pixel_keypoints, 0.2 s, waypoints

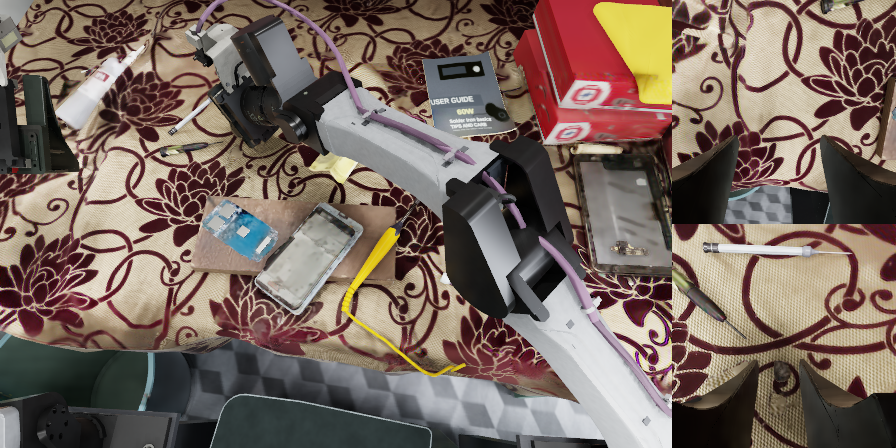R -154 -165 653, -67 -20 72, 58 -74 34, 31. L -355 -78 488, 5 -15 99, 100 2 -4, 61. Camera 558, -3 -43 -90

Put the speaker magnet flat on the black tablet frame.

R451366530402376530420350527 L126403500241405500182404500
